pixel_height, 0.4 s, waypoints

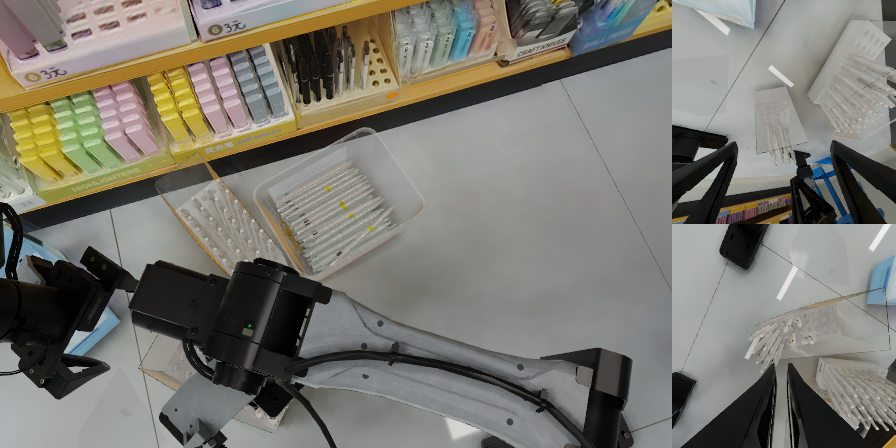R -88 602 20, -16 97 -19, -75 0 66, 14. L -248 608 77, 40 92 2, 45 -21 87, 98. Camera 792, 0 95 31, 100 0 0

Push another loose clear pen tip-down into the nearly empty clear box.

R257379211502500504499 L110323201506501500501
